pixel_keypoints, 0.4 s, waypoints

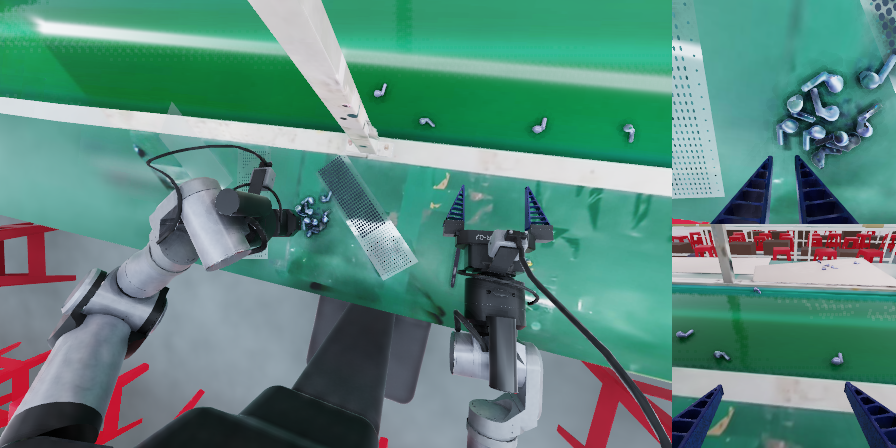R 286 -60 534, 11 -97 20, 97 6 -25, 103. L -110 1 688, 24 -3 97, 97 -1 -24, 21. Camera 686, -24 3 -97

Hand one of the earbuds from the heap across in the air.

L437503554465501547452501544
